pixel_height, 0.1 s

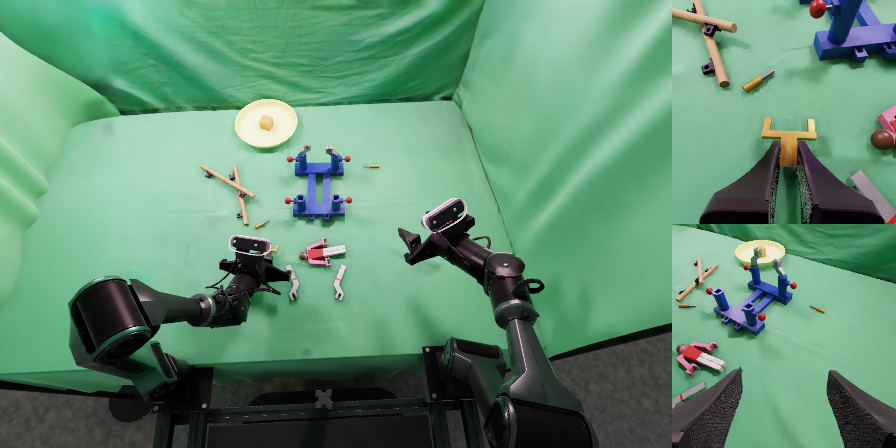R 183 708 360, -45 54 71, 84 -1 54, 69. L -164 853 349, 14 65 75, 98 -1 -17, 13. Camera 883, 1 89 46, 100 -1 0

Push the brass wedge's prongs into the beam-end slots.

R418225175500500500501 L265255030500500500487
